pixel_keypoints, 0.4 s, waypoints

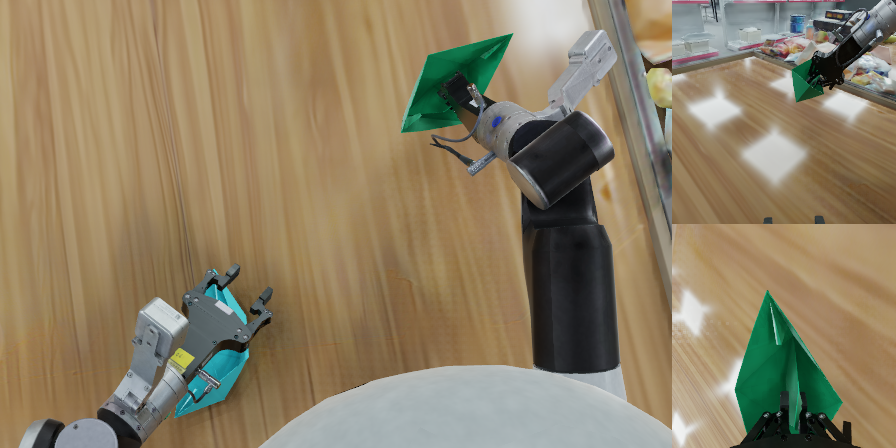R 139 -154 996, -27 -37 89, 54 70 46, 7. L -104 74 946, 54 -62 57, 82 54 -19, 40. Camera 1055, 0 -21 -98

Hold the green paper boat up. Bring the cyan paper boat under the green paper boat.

R657350500610300501618322499 L252883465349787451309757477
